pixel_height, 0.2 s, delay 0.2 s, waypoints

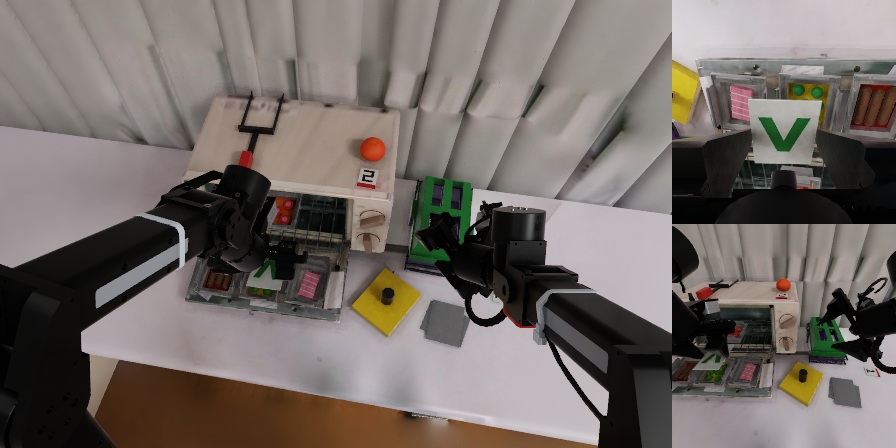R 155 655 363, -46 66 59, -57 -73 37, 71. L -116 668 336, 17 96 22, -98 14 17, 59. Camera 793, 0 84 53, 100 0 0

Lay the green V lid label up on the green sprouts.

R439271098476486471501 L260274091503500515494
